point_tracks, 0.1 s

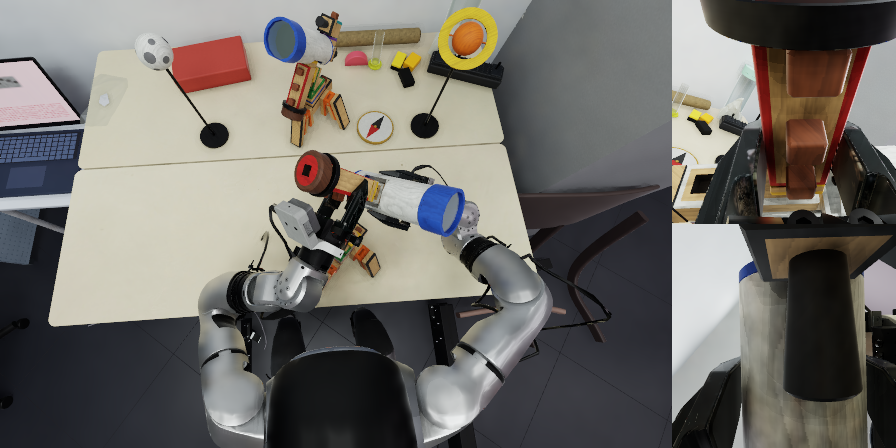R 71 -49 469, -92 -23 -33, -28 95 11, 60. L 25 -58 423, 46 -89 7, 69 30 -66, 31. Camera 703, 0 -27 -96
0: (439.6, 211.6, 0.508)
1: (387.4, 169.2, 0.464)
2: (372.6, 217.2, 0.473)
10: (315.2, 258.2, 0.414)
11: (367.0, 188.0, 0.406)
12: (340.9, 180.4, 0.440)

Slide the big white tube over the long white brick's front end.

0: (439.7, 211.3, 0.506)
1: (386.2, 172.4, 0.463)
2: (373.7, 213.0, 0.471)
10: (315.2, 258.1, 0.414)
11: (363.9, 187.1, 0.410)
12: (344.2, 181.3, 0.436)
